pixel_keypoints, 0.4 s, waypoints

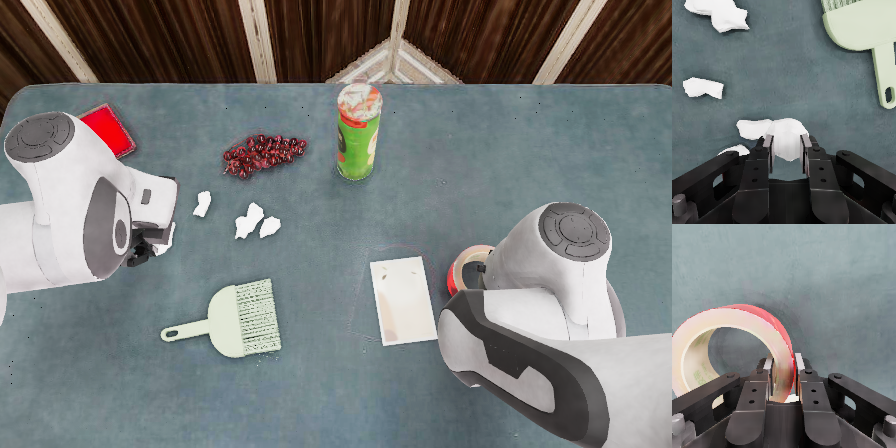R 236 126 795, 0 37 93, -16 92 -36, 16. L -300 27 808, 0 36 93, -8 93 -36, 21. Camera 859, 0 -36 -93

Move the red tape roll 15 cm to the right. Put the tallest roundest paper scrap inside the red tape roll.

R685596540660614531659631539 L352493497372542501374525492
